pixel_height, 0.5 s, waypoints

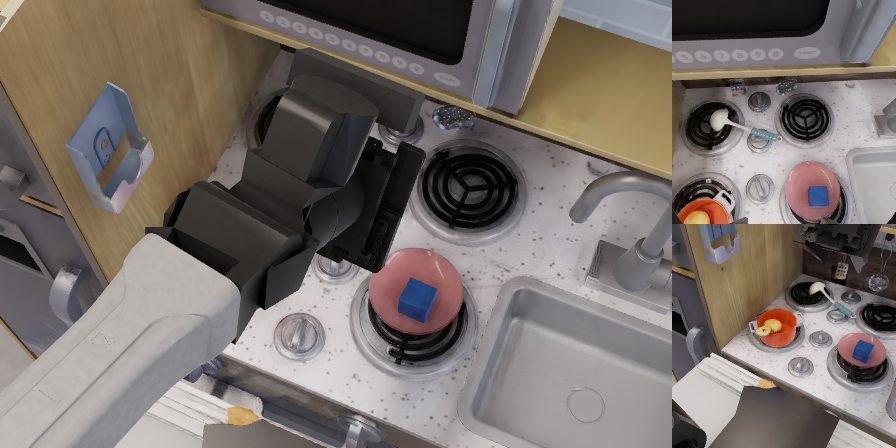R 12 688 366, 35 68 64, 89 -2 -46, 55. Camera 918, 0 89 46, 100 0 0

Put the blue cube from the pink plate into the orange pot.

R385279136490503504502
